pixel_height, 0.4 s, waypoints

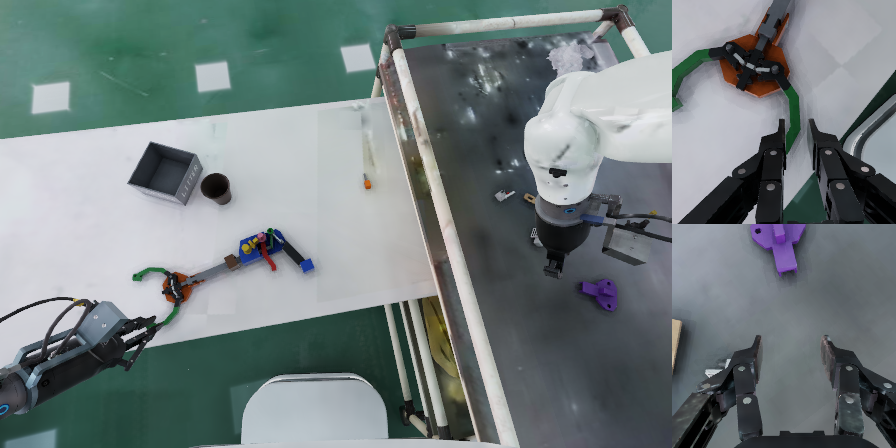R 486 627 135, 53 82 -19, -45 9 -89, 47. L -348 749 18, 31 87 38, 78 0 -63, 17. Camera 809, 5 95 32, 100 -5 0

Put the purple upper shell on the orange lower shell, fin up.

R591284146484478486501 L154325060500500500499
